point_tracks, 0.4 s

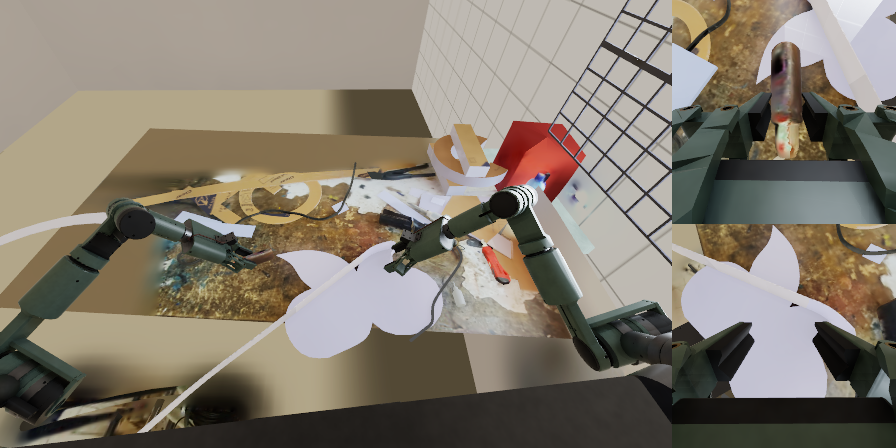R 156 96 810, -51 41 76, 39 -67 63, 61. L -251 100 834, 52 38 77, 40 69 -61, 31. Base. Head -6 49. Camera 821, 1 -66 -75
0: (424.0, 243.2, 0.719)
1: (388.0, 269.7, 0.784)
2: (395.8, 248.0, 0.835)
10: (213.2, 245.6, 0.742)
11: (250.4, 265.9, 0.818)
12: (246.6, 252.3, 0.849)
base: (0.000, 0.000, 0.000)
head: (-0.098, 0.850)

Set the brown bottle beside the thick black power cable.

0: (458.9, 249.1, 0.729)
1: (419.0, 268.4, 0.809)
2: (432.4, 250.8, 0.852)
10: (197.1, 252.7, 0.785)
11: (232.4, 263.7, 0.880)
12: (230.0, 259.1, 0.890)
